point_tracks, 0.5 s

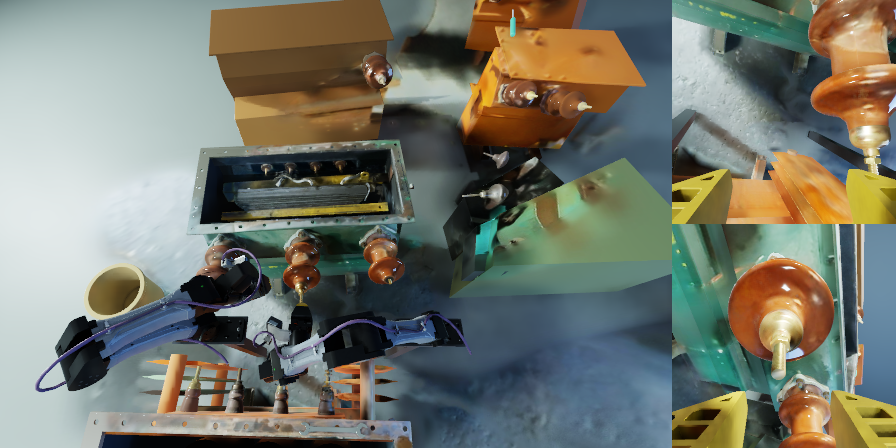R -109 269 981, -4 -63 77, 14 -77 -62, 42. L -245 197 977, 26 9 96, 91 -36 -21, 57. Camera 1767, 1 -45 -89
0: (298.9, 347.1, 0.888)
1: (300.2, 316.8, 1.000)
2: (301.6, 304.8, 0.962)
10: (234.7, 292.3, 0.862)
11: (267.5, 283.8, 0.969)
12: (246.0, 291.9, 0.985)

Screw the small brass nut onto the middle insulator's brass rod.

0: (298.8, 351.3, 0.884)
1: (300.1, 320.1, 0.995)
2: (300.0, 308.3, 0.955)
10: (234.7, 292.3, 0.862)
11: (267.5, 283.8, 0.969)
12: (246.0, 291.8, 0.985)
